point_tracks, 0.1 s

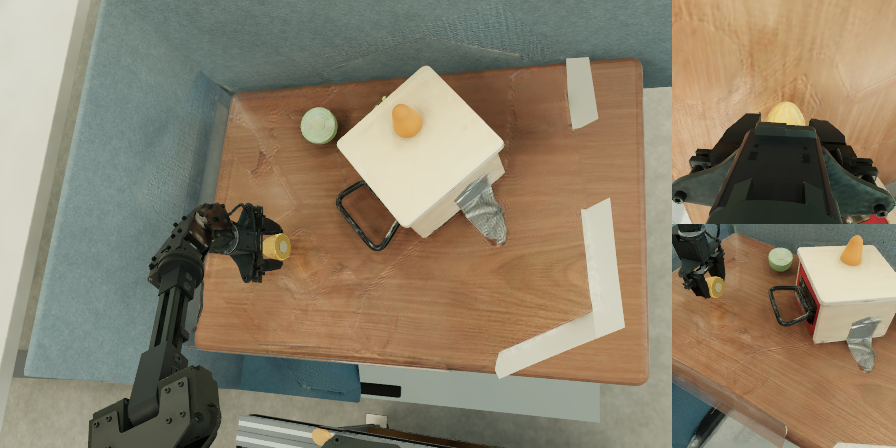R -83 30 831, 51 18 84, -1 -98 21, 33. Camera 784, -35 -25 -90
0: (211.3, 232.1, 0.731)
1: (273.0, 267.2, 0.826)
2: (273.4, 227.3, 0.837)

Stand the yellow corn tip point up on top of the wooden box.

0: (220.3, 230.6, 0.720)
1: (279.1, 249.3, 0.822)
2: (280.1, 234.0, 0.824)
